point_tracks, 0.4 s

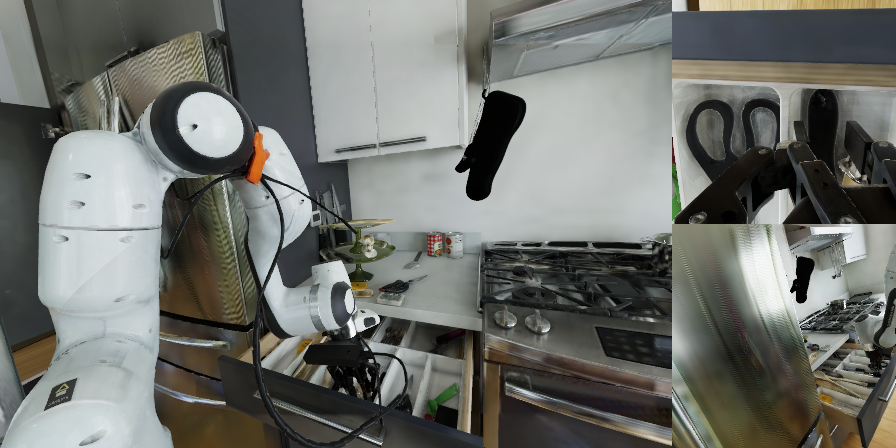R 60 426 664, 25 97 2, -85 21 48, 30. Camera 431, -9 -98 -17
0: (348.8, 351.9, 0.662)
1: (370.3, 400.5, 0.652)
2: (351.8, 398.3, 0.676)

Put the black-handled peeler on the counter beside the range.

0: (351.7, 360.9, 0.669)
1: (372.5, 409.2, 0.659)
2: (354.2, 406.6, 0.684)
